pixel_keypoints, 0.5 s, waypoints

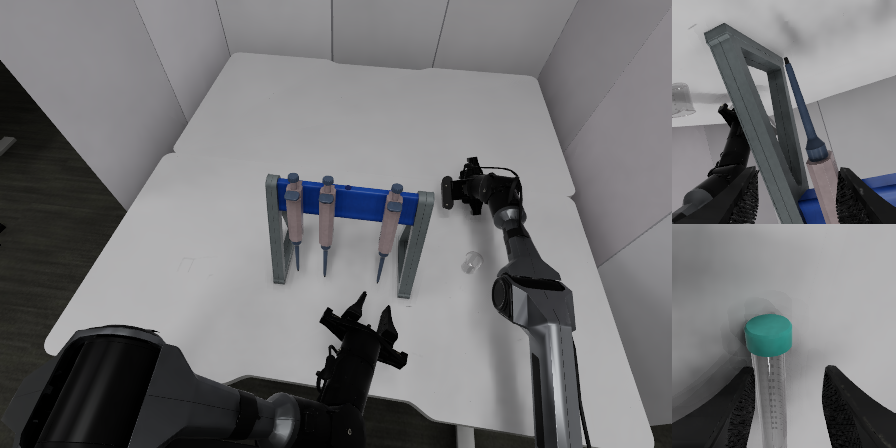R 349 -105 914, 5 -15 99, -11 -98 -14, 36. L 64 143 578, 31 -50 81, -86 -51 1, 41. Camera 710, 0 -58 -82

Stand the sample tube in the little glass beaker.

R642452511626462509626437511 L518711500521609500553638500
